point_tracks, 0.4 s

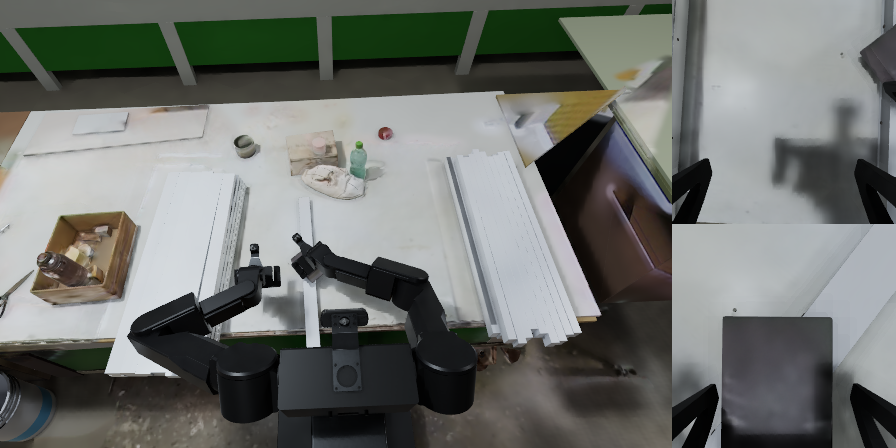R -103 139 1381, -28 22 93, 73 -59 36, 90. L -251 184 1260, -2 19 98, 100 -9 4, 97. Camera 1273, -2 -55 -84
0: (315.6, 257.5, 1.269)
1: (296.6, 271.3, 1.362)
2: (319.2, 252.6, 1.401)
10: (254.1, 277.1, 1.142)
11: (278.6, 277.3, 1.262)
12: (243.5, 280.4, 1.258)

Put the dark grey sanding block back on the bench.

0: (315.2, 258.8, 1.276)
1: (297.0, 272.3, 1.369)
2: (318.4, 255.0, 1.407)
10: (254.2, 277.1, 1.142)
11: (278.7, 277.2, 1.262)
12: (243.5, 280.4, 1.258)
